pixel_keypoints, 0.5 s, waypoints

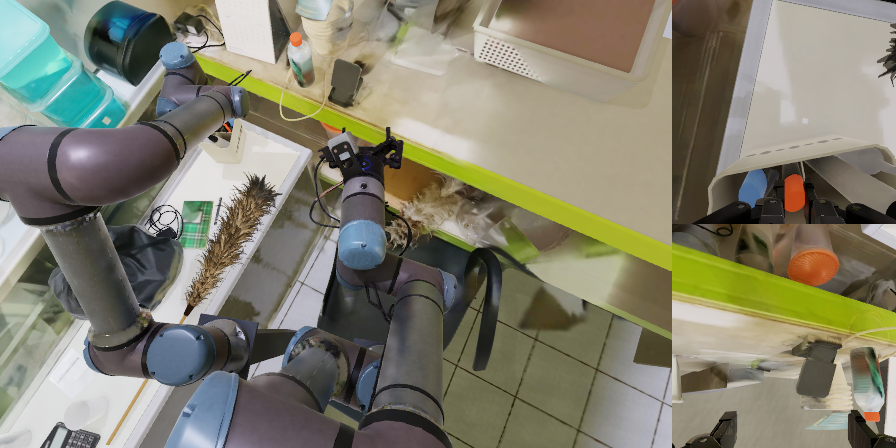R 64 -200 726, 7 -80 60, -100 -3 9, 87. L -369 -324 1129, 8 29 95, -29 92 -26, 17. Camera 1077, -7 -29 -95

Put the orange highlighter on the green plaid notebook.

R528420500556361500504361501 L368308462384349468387341464
